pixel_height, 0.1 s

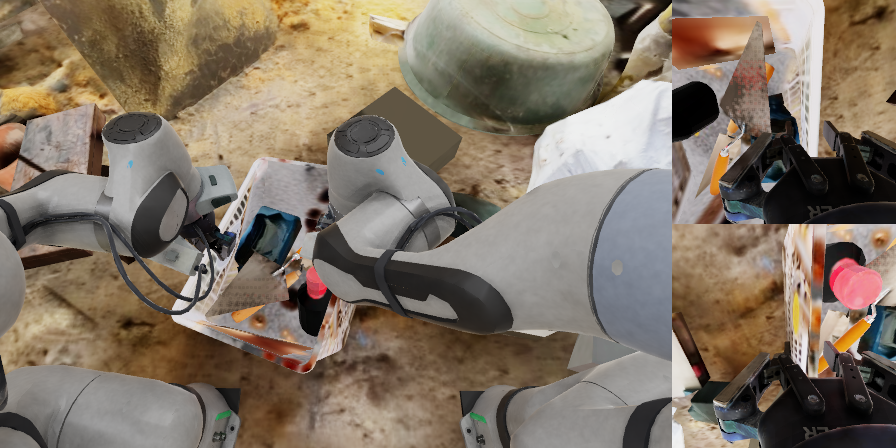R 17 688 293, -2 100 1, -94 -2 33, 46. L -264 704 303, -2 100 -6, -93 0 36, 45. Camera 769, -2 89 45, 100 3 0

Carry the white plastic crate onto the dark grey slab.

R352253061499499498459 L213252052498500500460
